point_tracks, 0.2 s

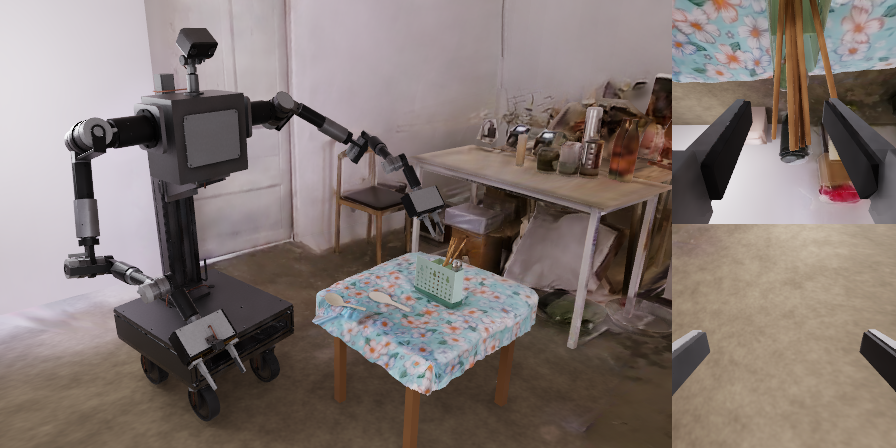R -276 388 1332, 57 79 -22, -65 26 -71, 82. L 365 27 1884, 39 90 -17, 78 -23 58, 37. Base. Camera 945, 0 -94 -34
0: (203.8, 336.4, 1.359)
1: (243.3, 366.9, 1.368)
2: (211.3, 385.7, 1.296)
10: (423.2, 201.7, 1.905)
11: (442.4, 229.7, 1.901)
12: (431.9, 233.4, 1.868)
base: (0.000, 0.000, 0.000)

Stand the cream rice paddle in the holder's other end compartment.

0: (203.9, 336.4, 1.359)
1: (243.3, 366.9, 1.368)
2: (211.3, 385.7, 1.296)
10: (417.3, 190.4, 1.911)
11: (436.2, 218.3, 1.908)
12: (426.5, 221.6, 1.874)
base: (0.000, 0.000, 0.001)
